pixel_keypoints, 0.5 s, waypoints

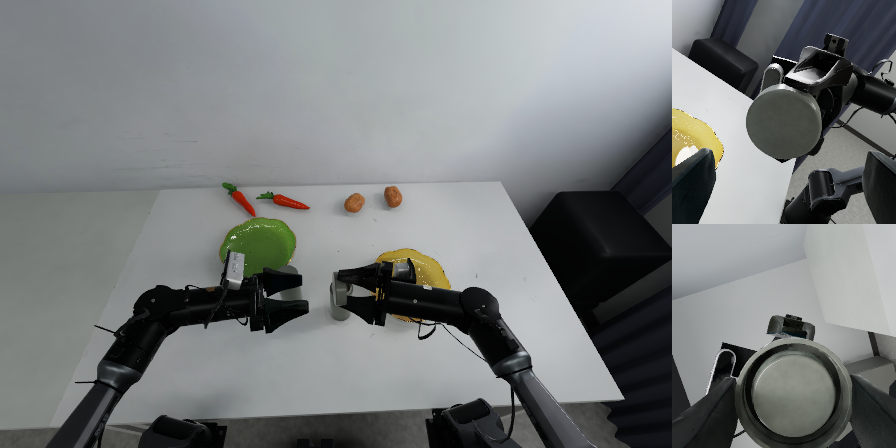R 16 117 547, -97 -13 18, 0 82 57, 60. L -65 121 527, 98 -7 21, 22 33 -92, 80. Camera 854, 0 -64 -77

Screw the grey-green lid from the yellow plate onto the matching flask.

R572613487505586491504609450 L392615500466630493460582503
